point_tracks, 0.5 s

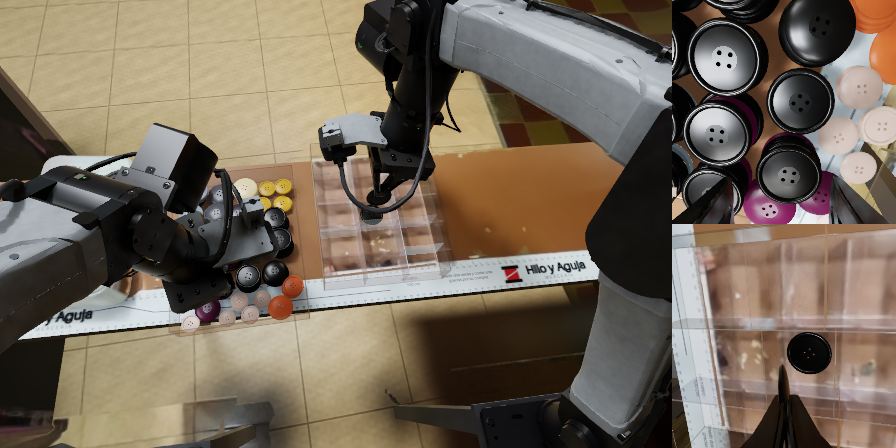R 63 -51 541, -20 62 76, -12 -78 61, 4. L -161 66 512, 7 31 95, 43 85 -31, 47. Camera 558, 5 -42 -91
0: (410.8, 116.3, 0.450)
1: (382.8, 193.7, 0.534)
2: (379.6, 181.4, 0.548)
10: (172.0, 252.7, 0.398)
11: (223.6, 296.8, 0.502)
12: (206.9, 252.0, 0.522)

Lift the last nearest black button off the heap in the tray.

0: (409.5, 117.7, 0.453)
1: (383.3, 193.3, 0.539)
2: (380.5, 183.0, 0.551)
10: (171.5, 252.2, 0.399)
11: (223.8, 297.6, 0.501)
12: (207.1, 252.6, 0.523)
